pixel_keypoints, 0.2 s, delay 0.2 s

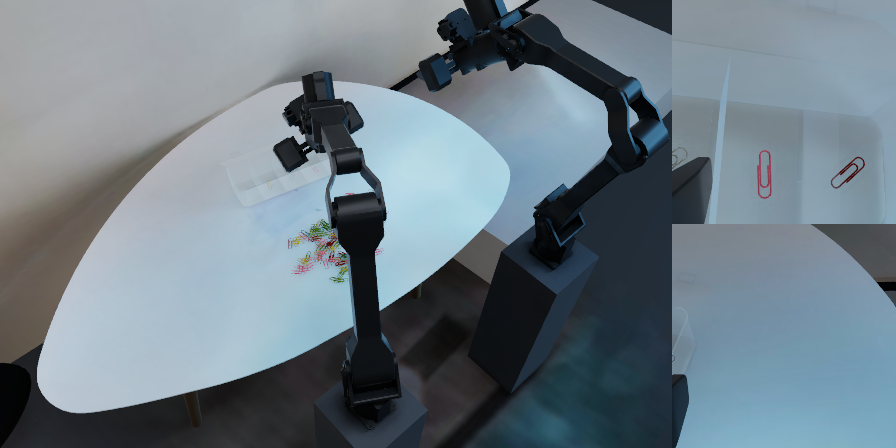R 202 -315 1313, -50 -1 87, 75 -50 43, 86. L -43 -175 1404, -13 1 99, 84 -53 11, 67. Camera 1077, 0 -63 -77

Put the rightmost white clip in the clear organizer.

R642245500581281499619248501 L486359494501353495459392493
